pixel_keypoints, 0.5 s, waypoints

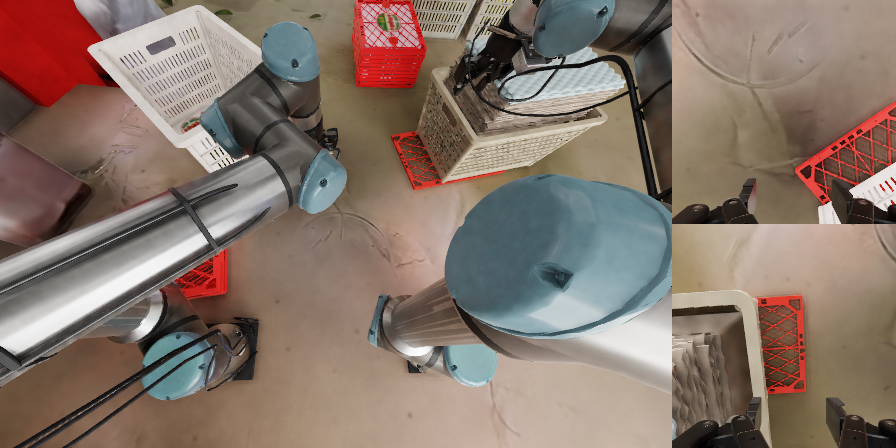R 341 -349 590, -7 16 99, -99 14 -9, 57. L -68 -186 612, -2 15 99, -99 10 -4, 65. Camera 756, 3 -40 -91

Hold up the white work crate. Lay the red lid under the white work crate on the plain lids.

R646209645628274613609278614 L530364680513404644535400644
